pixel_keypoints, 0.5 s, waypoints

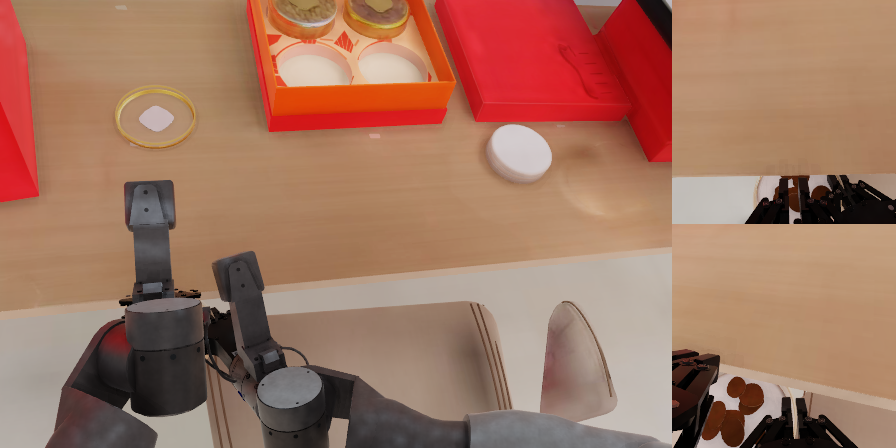R -173 126 797, -52 -27 81, 85 -22 47, 4. L -215 92 721, -26 -6 96, 96 -8 25, 9. Camera 708, 18 -52 -84

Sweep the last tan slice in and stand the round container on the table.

R409696500369640502382634499 L248590396280562415249566412
